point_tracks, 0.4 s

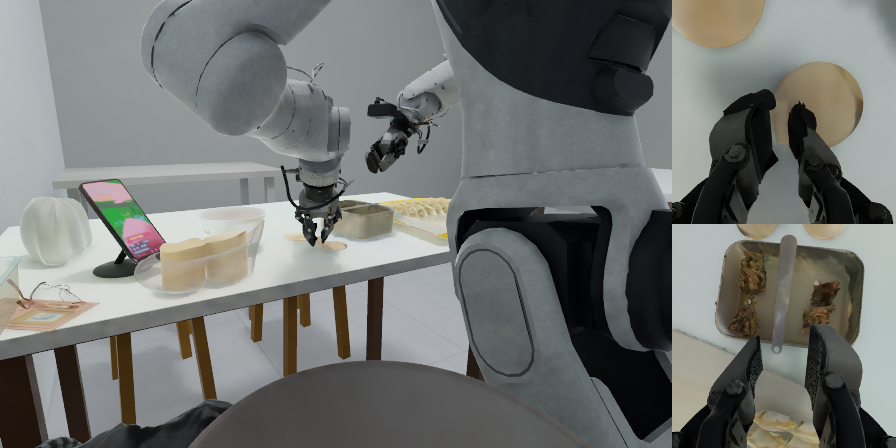R 101 -143 999, -51 77 -38, -74 -16 66, 32. L -37 28 840, -4 78 62, 100 -1 8, 9. Camera 246, 0 -97 -23
0: (397.3, 134.7, 1.044)
1: (384.3, 168.1, 0.982)
2: (367.9, 166.7, 1.016)
10: (319.4, 190.2, 0.765)
11: (325.4, 237.2, 0.841)
12: (311.9, 237.4, 0.838)

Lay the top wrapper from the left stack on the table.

0: (392.3, 135.3, 1.046)
1: (382.2, 169.5, 0.982)
2: (365.2, 168.2, 1.013)
10: (317.9, 192.2, 0.765)
11: (323.6, 238.9, 0.841)
12: (311.3, 239.1, 0.839)
